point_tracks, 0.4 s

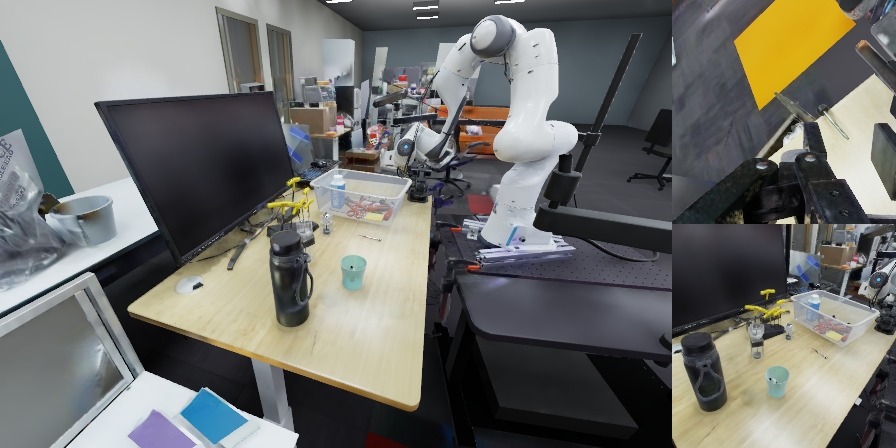R 343 -280 1393, 19 6 98, 58 80 -16, 30. Camera 531, 0 -88 -47
0: (403.3, 163.6, 1.275)
1: (399.0, 166.4, 1.397)
2: (405.0, 173.7, 1.389)

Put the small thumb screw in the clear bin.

0: (397.4, 169.1, 1.352)
1: (393.9, 173.2, 1.475)
2: (401.0, 178.5, 1.463)
